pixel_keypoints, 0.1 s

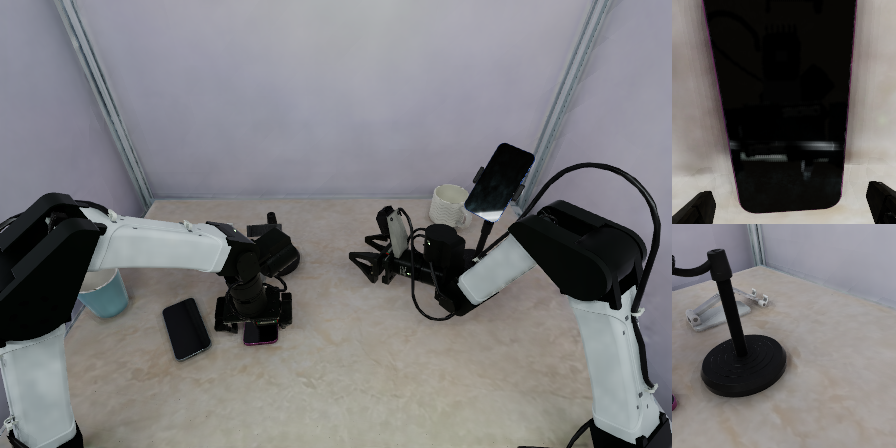R 59 55 797, -83 -25 49, 55 -46 70, 66. L -157 208 735, 0 68 73, 99 -8 7, 91. Camera 661, 0 -77 -64

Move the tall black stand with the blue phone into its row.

R621571457556564467575528469 L398573404442625415380634412
